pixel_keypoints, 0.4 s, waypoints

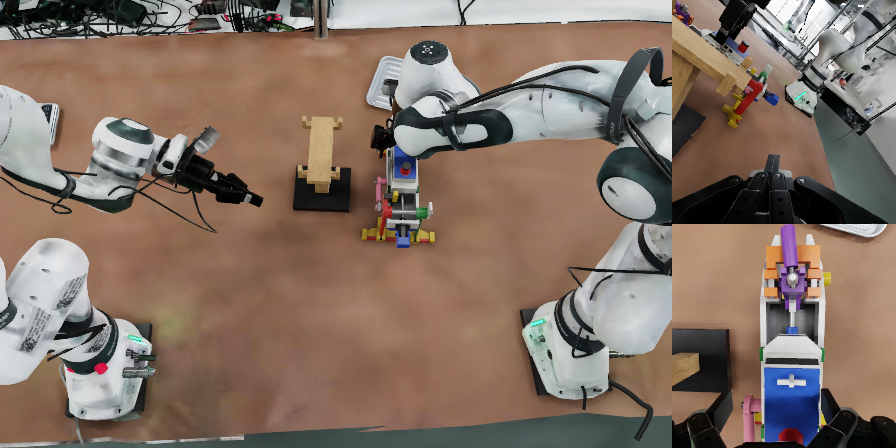R 153 -165 1250, -5 42 91, 100 4 4, 87. L -175 -52 1138, 90 40 18, 1 39 -92, 0. Camera 1221, 0 -43 -90

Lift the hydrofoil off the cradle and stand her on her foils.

R588337418555385428605388423 L371430499421467497422462502
